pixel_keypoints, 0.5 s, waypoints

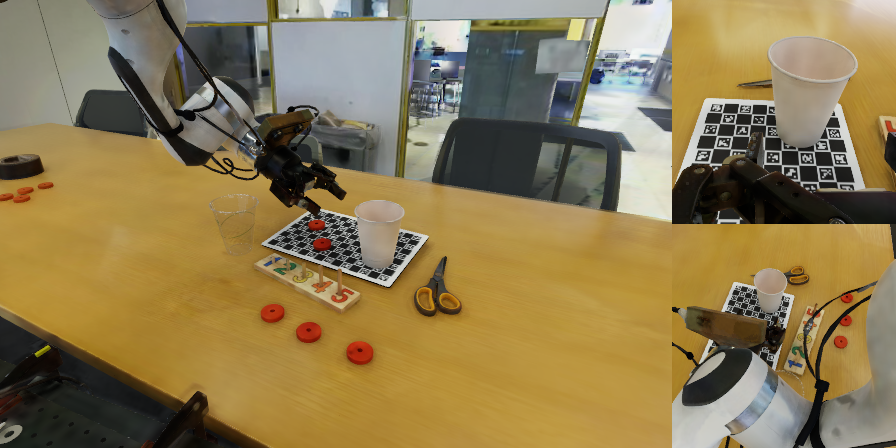R -7 -39 760, 77 59 -26, -54 37 -76, 88. Camera 407, 0 -90 -44

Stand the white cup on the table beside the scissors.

R494468467554508464529540466
